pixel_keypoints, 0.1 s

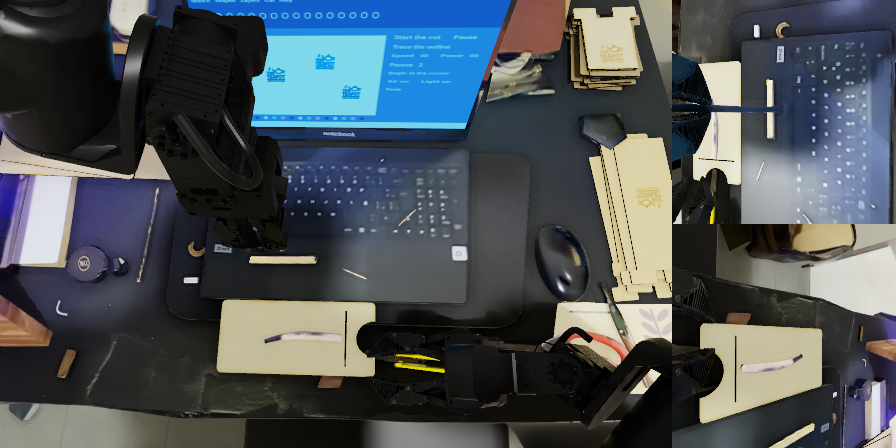R 51 187 652, -75 16 64, 3 -96 27, 25. L -83 24 551, 4 45 89, 100 4 -7, 8. Camera 716, -6 -27 -96

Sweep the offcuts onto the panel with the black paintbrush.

R622717500539736501539691499 L403453514436535511418534510
